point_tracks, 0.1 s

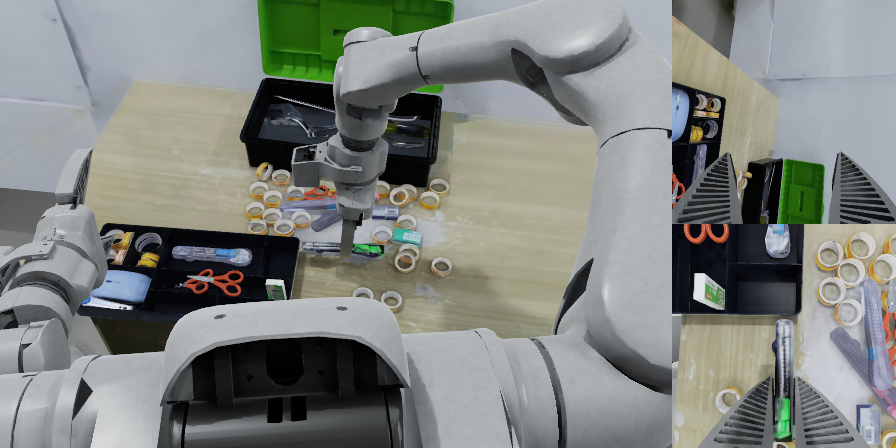R 18 36 1096, -6 66 75, 8 -74 66, 22. L -325 -35 857, -10 -47 88, -5 -88 -48, 119. Camera 903, 0 -65 -76
0: (351.7, 196.3, 1.006)
1: (345.5, 254.2, 1.082)
2: (347.1, 235.4, 1.110)
10: (71.8, 242.5, 0.752)
11: (82.7, 150.3, 0.824)
12: (106.5, 242.8, 0.890)

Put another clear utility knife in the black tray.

0: (339.2, 182.4, 0.982)
1: (333.4, 241.9, 1.058)
2: (335.2, 224.4, 1.084)
